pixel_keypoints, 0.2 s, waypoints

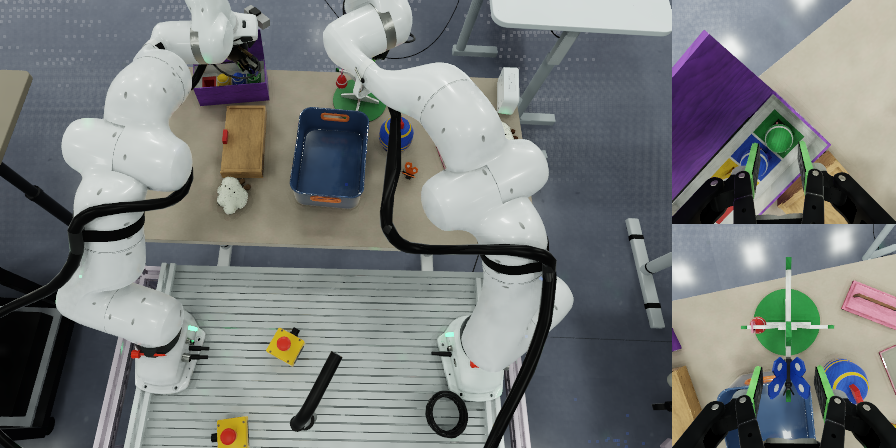R 69 -439 1183, 4 14 99, 97 22 -7, 59. L -259 -457 1330, 14 19 97, 77 59 -23, 44. Camera 1149, 2 -39 -92

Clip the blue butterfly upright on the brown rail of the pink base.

R527216501520252499533256502 L400238499421280500407265499
